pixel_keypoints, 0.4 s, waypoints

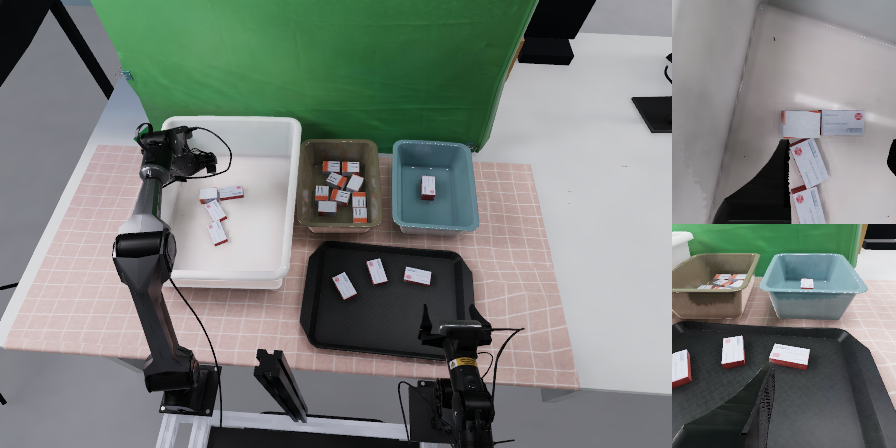R 253 195 920, 1 -66 75, 100 0 -1, 100. L -370 -136 1104, 4 17 98, 98 -22 0, 76. Camera 1029, 1 -51 -86

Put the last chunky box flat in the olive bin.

R624702500586629500639630500 L341414529380431523343445525
